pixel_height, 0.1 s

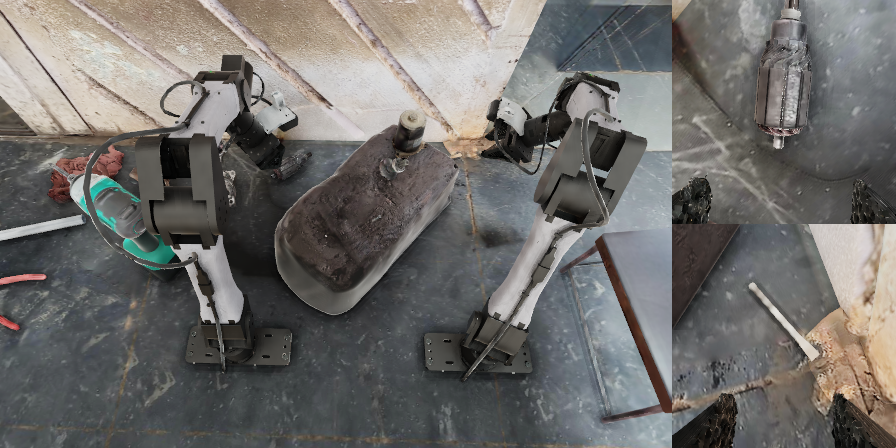R 339 742 593, -60 75 28, 33 -8 94, 46. L -156 734 563, 21 96 19, 65 1 -76, 65. Camera 842, -1 88 47, 100 1 0

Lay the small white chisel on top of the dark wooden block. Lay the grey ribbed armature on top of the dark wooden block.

R480147092499489509499 L273152104501508497499
